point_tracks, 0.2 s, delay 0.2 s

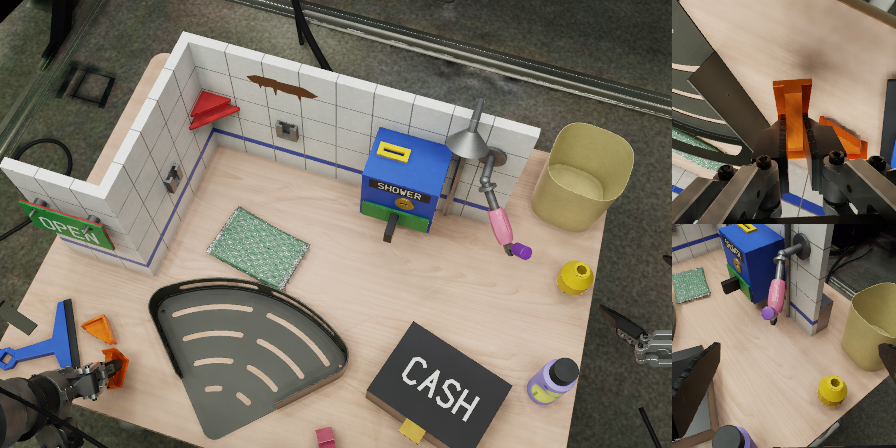R 329 65 790, -51 -42 75, 81 -54 25, 100. L -301 189 953, 26 -8 96, -94 20 27, 10. Camera 994, 0 -43 -90
0: (731.8, 340.5, 0.700)
1: (592.9, 312.8, 0.775)
2: (668.7, 252.4, 0.805)
10: (55.0, 391.7, 0.838)
11: (102.8, 366.0, 0.957)
12: (121.8, 362.8, 0.949)

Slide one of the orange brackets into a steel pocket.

0: (731.7, 340.6, 0.700)
1: (592.8, 313.0, 0.775)
2: (668.6, 252.6, 0.805)
10: (45.4, 373.1, 0.839)
11: (104.7, 366.3, 0.954)
12: (114.9, 357.7, 0.950)
